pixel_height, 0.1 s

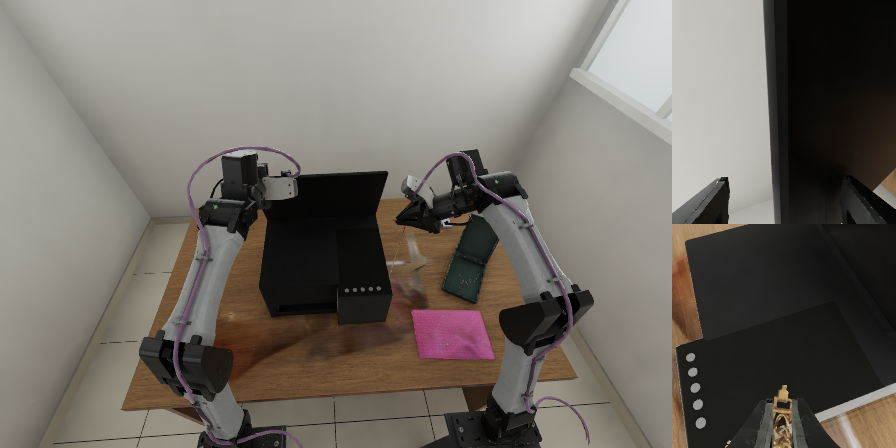R 159 539 496, -78 60 19, 26 3 96, 8. L -198 470 580, -6 39 92, 2 92 -39, 49. Camera 898, -1 74 67, 100 1 0

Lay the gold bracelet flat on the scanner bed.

R403216378504500504492 L260178427500500500499
